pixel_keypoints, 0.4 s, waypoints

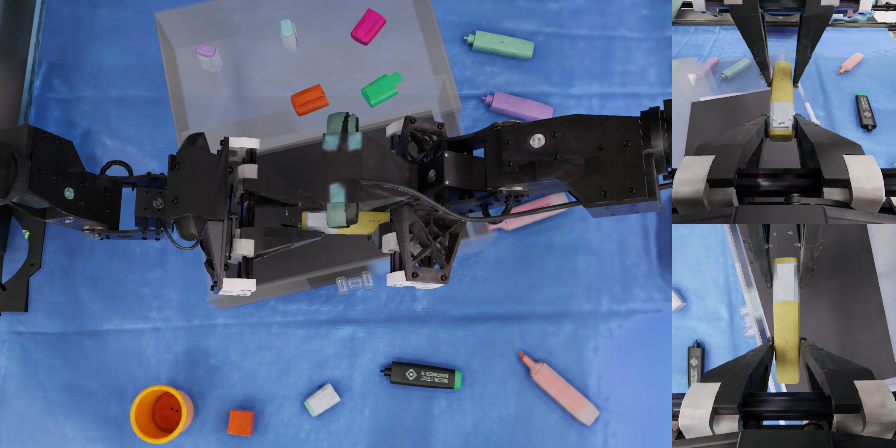R 42 -3 673, -42 21 88, 2 -97 24, 22. L -23 -2 678, 96 7 26, 0 97 -23, 22. Camera 782, -3 -24 -97

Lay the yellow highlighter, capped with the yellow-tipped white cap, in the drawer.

R605452497539510501539482493 L360485499478543493480452501
